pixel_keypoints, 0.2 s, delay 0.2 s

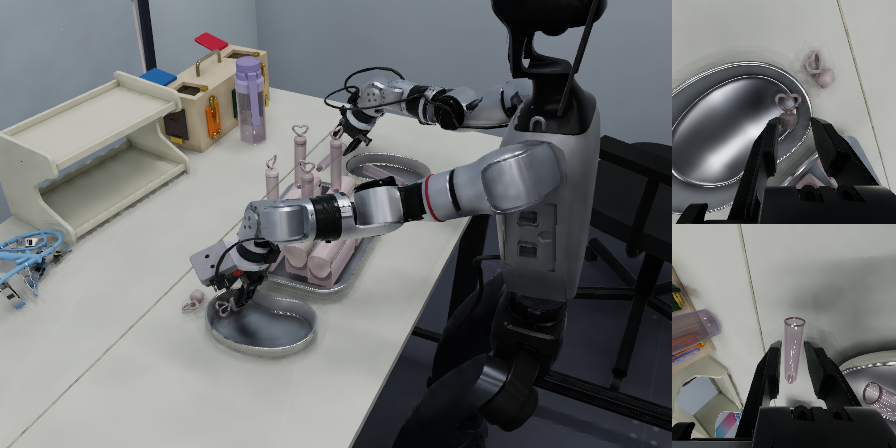R 9 -162 1443, -43 57 70, 76 65 -6, 26. L -159 109 1053, -36 69 63, -47 -72 51, 34. Camera 735, 0 -81 -58

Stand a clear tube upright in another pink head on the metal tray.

R528334504496382504510400504 L421538504393593504407636502
